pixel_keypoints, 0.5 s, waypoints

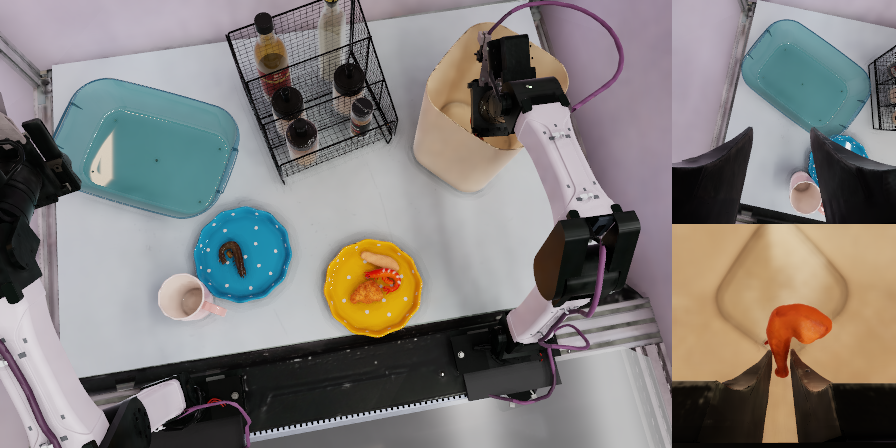R 274 -182 987, -1 -17 99, 100 -5 0, 16. L -401 -80 708, -28 -58 76, 94 -33 9, 54. Camera 1046, -1 -26 -97

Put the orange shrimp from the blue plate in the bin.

R651381582630387574640386573 L193487500237399500180427500
